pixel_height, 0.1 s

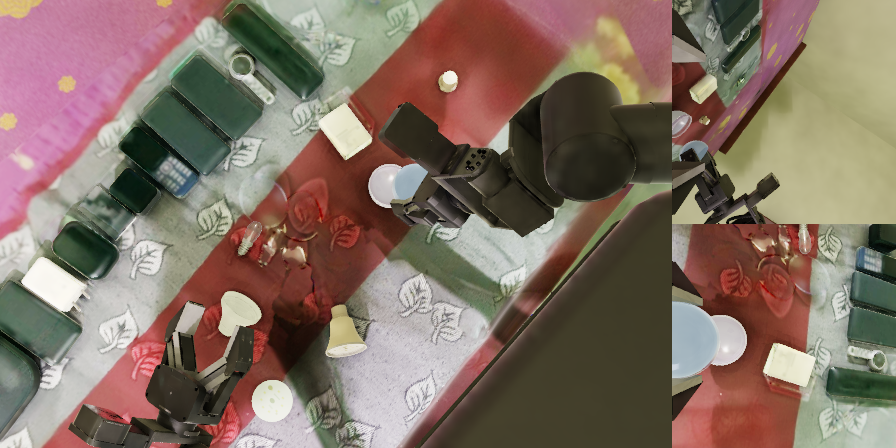R 102 885 213, -35 91 23, 55 0 84, 58. L -137 833 44, 37 -7 93, 76 -55 -35, 81. Camera 989, 0 98 18, 100 0 0

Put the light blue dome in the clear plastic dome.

R407184096500500500494 L220316156500500500501
